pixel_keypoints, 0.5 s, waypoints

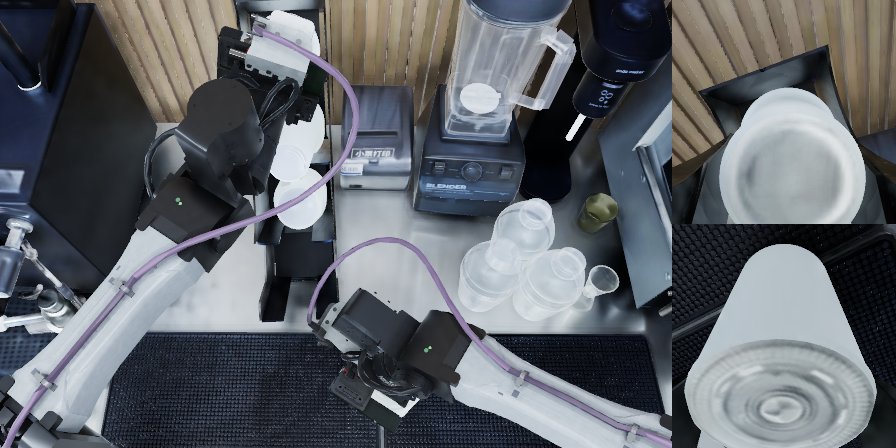R 83 230 812, -22 32 92, 50 -77 39, 86. L -66 -205 667, 21 -90 37, 95 28 13, 62. Camera 948, -2 -45 -89

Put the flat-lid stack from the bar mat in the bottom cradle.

R587728500548763512566710488 L417372499483263500404224497
